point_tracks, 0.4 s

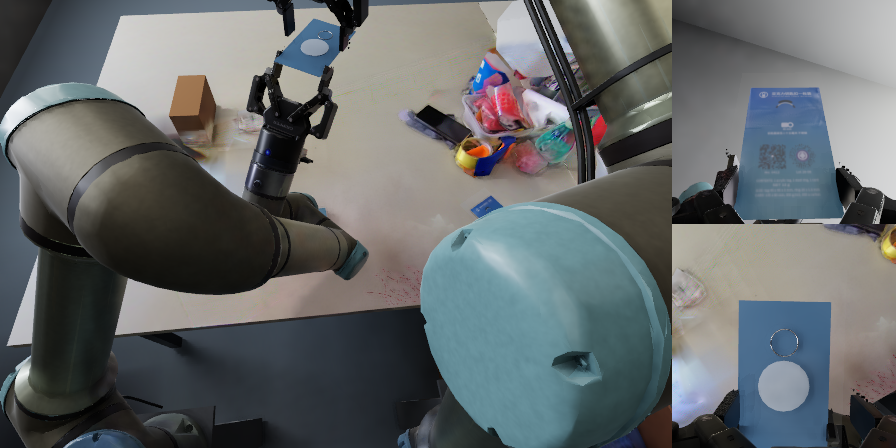R -30 -282 516, -2 48 88, 91 38 -19, 87. L -49 -254 525, 33 -90 -29, -90 -39 19, 79. Camera 760, 2 -48 -88
0: (313.5, -53.8, 0.411)
1: (286.0, 31.0, 0.527)
2: (348.5, 50.2, 0.506)
10: (282.7, 136.4, 0.561)
11: (276.8, 52.2, 0.535)
12: (332.9, 71.2, 0.516)

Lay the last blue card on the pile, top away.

0: (382.8, -1.3, 0.449)
1: (340.9, 71.2, 0.559)
2: (405.0, 81.8, 0.549)
10: (274.7, 157.9, 0.531)
11: (276.7, 73.8, 0.519)
12: (327.4, 101.5, 0.550)
